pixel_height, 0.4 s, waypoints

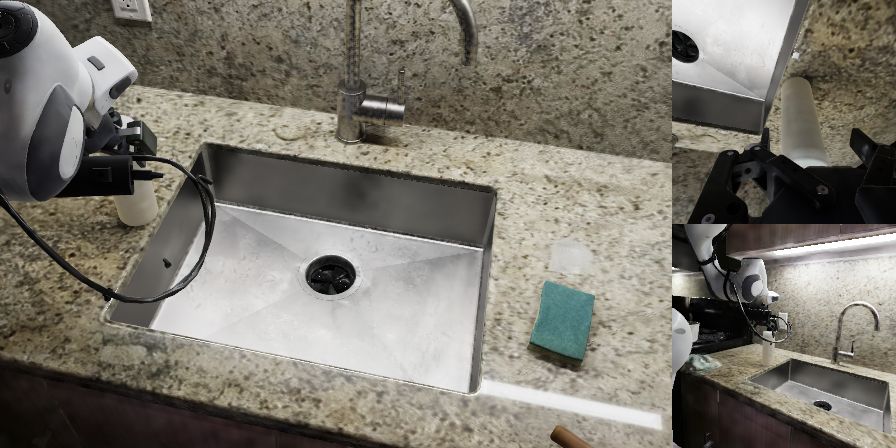R -309 645 704, -1 90 44, -100 1 -5, 89. Camera 807, 0 74 68, 100 0 0

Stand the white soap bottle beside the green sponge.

R117135159499500501499
